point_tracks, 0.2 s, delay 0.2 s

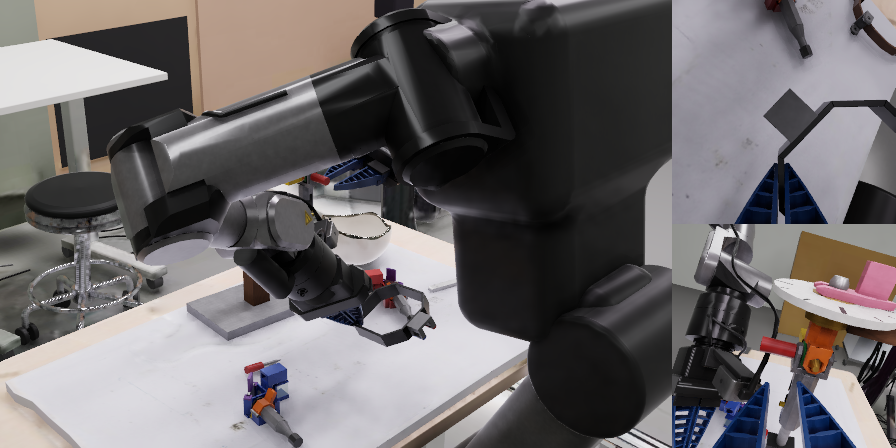R -3 -64 1397, -69 39 -61, -72 -49 49, 20. L 31 146 1372, 43 48 77, 90 -33 -29, 4. Camera 768, 0 -92 -40
0: (385.4, 154.5, 1.470)
1: (343.7, 188.1, 1.387)
2: (324.7, 175.7, 1.407)
10: (321.5, 286.9, 1.280)
11: (363.8, 318.7, 1.369)
12: (349.3, 323.4, 1.376)

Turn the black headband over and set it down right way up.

0: (396.4, 157.6, 1.456)
1: (352.5, 191.9, 1.376)
2: (334.9, 175.8, 1.392)
10: (313.5, 286.7, 1.271)
11: (361.1, 309.8, 1.361)
12: (350.0, 316.0, 1.367)
